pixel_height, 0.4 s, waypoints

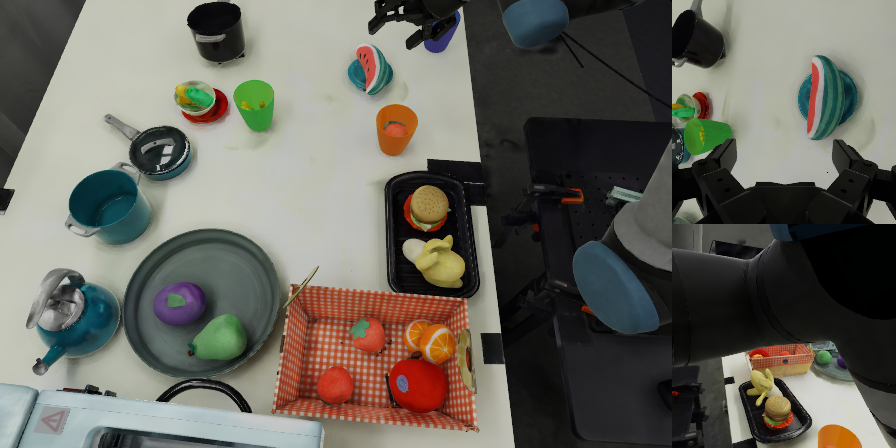R 108 594 694, -56 82 13, 83 53 19, 85. Camera 750, 1 89 46, 100 -1 0

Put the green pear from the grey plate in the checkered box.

R329085139506451494501
